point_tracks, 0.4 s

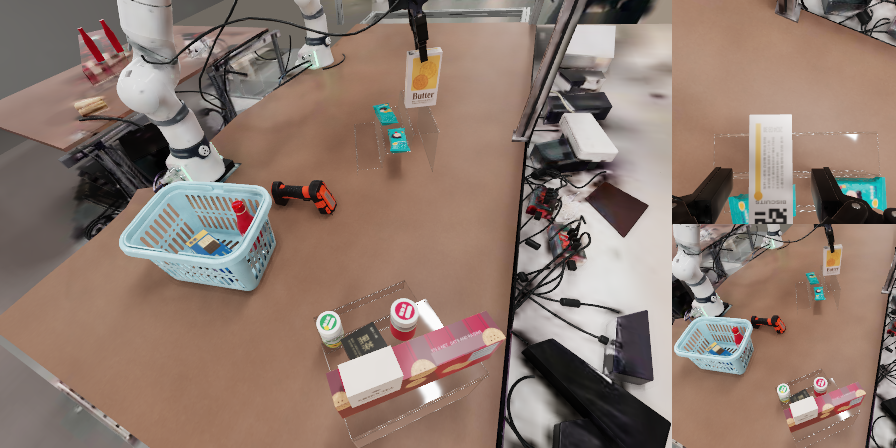R 245 -487 847, 33 63 70, -2 75 -66, 64. Camera 643, -13 -65 -75
0: (415.4, 6.4, 0.762)
1: (419.0, 49.1, 0.874)
2: (424.0, 60.0, 0.819)

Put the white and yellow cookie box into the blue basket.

0: (417.3, 14.6, 0.775)
1: (422.7, 57.2, 0.876)
2: (425.9, 64.1, 0.842)
